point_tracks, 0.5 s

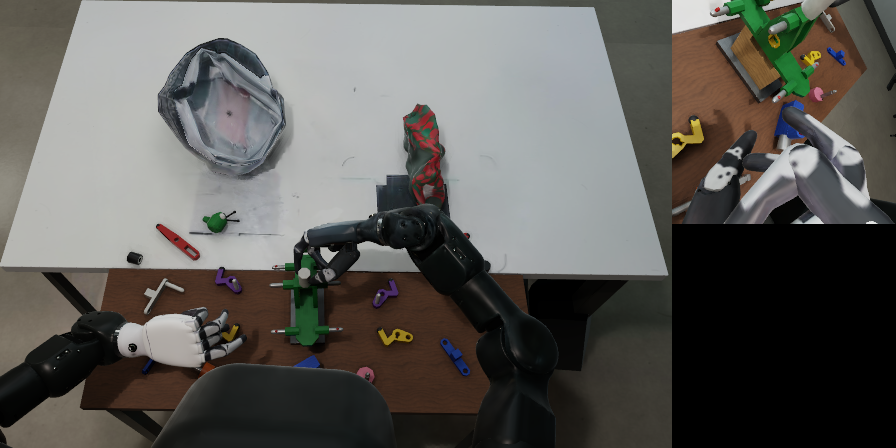R -52 89 1015, -66 74 -12, -73 -60 33, 20, tips -74 91 151, -80 134 160, -83 101 130, -110 121 131, -96 103 84. L -169 178 996, 73 23 64, 61 19 -77, 48, tips 66 89 156, 70 155 161, 74 111 130, 101 133 132, 88 112 84. Camera 1102, 1 -49 -87
0: (351.9, 223.8, 1.030)
1: (313.3, 284.8, 1.008)
2: (296.2, 269.9, 1.021)
3: (-0.074, 0.091, 0.151)
4: (-0.080, 0.134, 0.160)
5: (-0.083, 0.101, 0.130)
6: (-0.110, 0.121, 0.131)
7: (-0.096, 0.103, 0.084)
10: (165.9, 323.5, 0.920)
11: (243.2, 339.9, 0.970)
12: (223.1, 326.2, 1.023)
13: (0.066, 0.089, 0.156)
14: (0.070, 0.155, 0.161)
15: (0.074, 0.111, 0.130)
16: (0.101, 0.133, 0.132)
17: (0.088, 0.112, 0.084)

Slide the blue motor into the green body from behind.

0: (351.9, 223.7, 1.030)
1: (309.0, 281.0, 1.012)
2: (300.4, 273.5, 1.018)
4: (-0.080, 0.133, 0.160)
10: (194.4, 355.2, 0.920)
11: (264.7, 366.7, 0.989)
12: (245.1, 340.1, 1.028)
13: (0.066, 0.088, 0.156)
14: (0.070, 0.156, 0.161)
